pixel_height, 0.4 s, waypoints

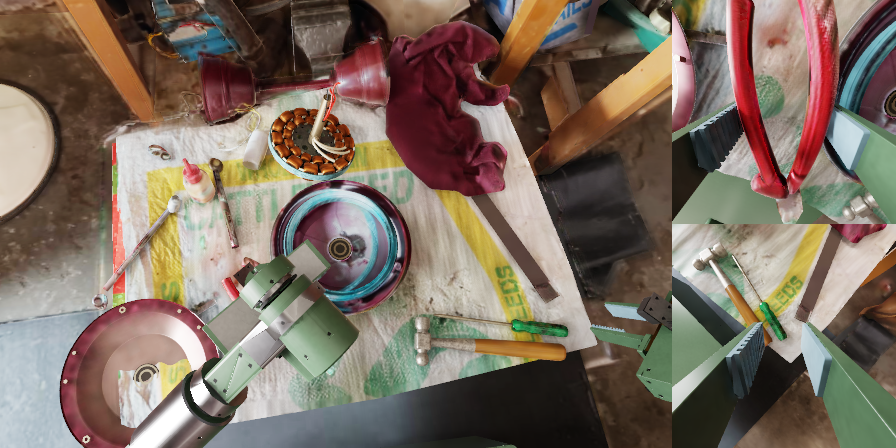R 387 614 92, -34 90 27, 62 0 78, 33. L -68 680 122, -9 99 10, 74 0 68, 65. Camera 743, 4 94 34, 100 -4 0

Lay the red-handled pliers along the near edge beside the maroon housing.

R612322128500500500501 L333343057500459500459
